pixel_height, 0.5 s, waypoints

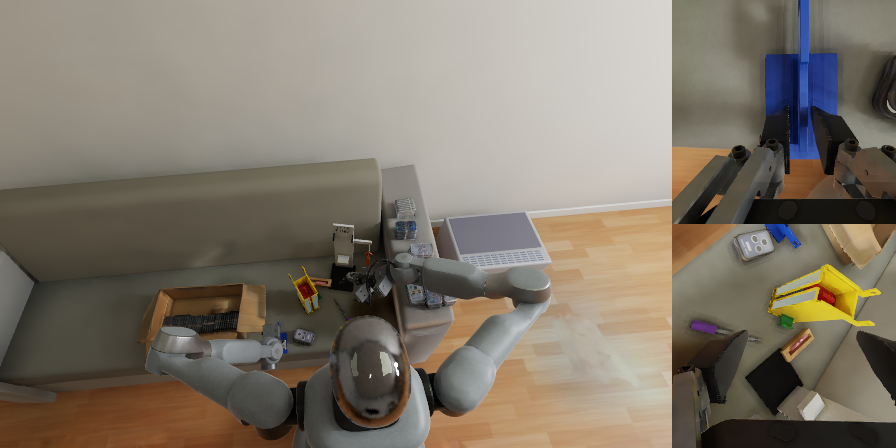R 10 1243 520, -64 76 7, -60 -56 57, 84. L -286 1511 397, -5 94 34, 99 1 13, 20. Camera 1534, -2 83 56, 100 3 0

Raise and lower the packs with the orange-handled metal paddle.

R360270250532473438459 L278343038500500500504
